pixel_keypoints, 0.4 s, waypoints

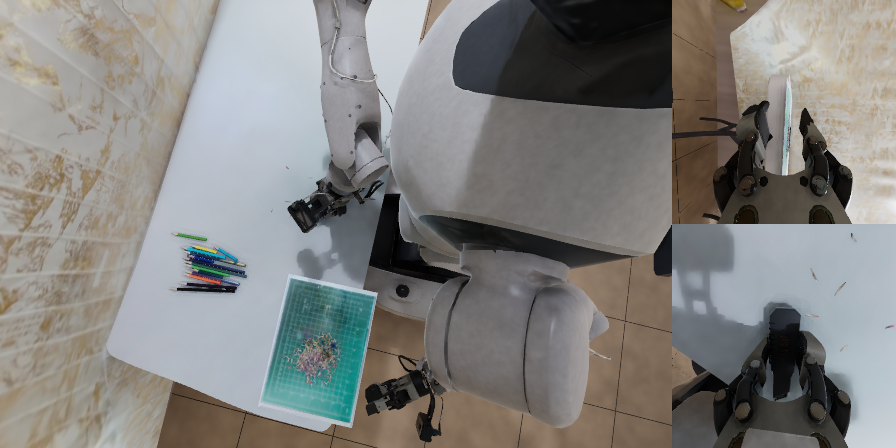R -30 -42 846, -30 36 88, -57 -81 13, 36. L 83 431 790, -90 43 4, -10 -11 -99, 39. Camera 851, 0 -15 -99

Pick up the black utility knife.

R503444505495493503480459505 L580739500535778495535760504
